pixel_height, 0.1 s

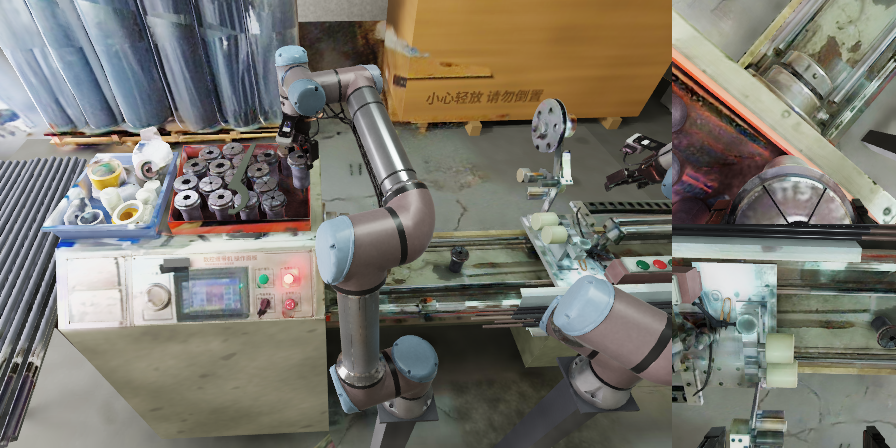R 800 705 838, -2 88 48, -100 1 -6, 87. L -103 689 926, 0 100 -1, 67 -1 -74, 76. Camera 1288, 0 71 70, 100 0 0

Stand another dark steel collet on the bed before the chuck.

L306158615501500500460
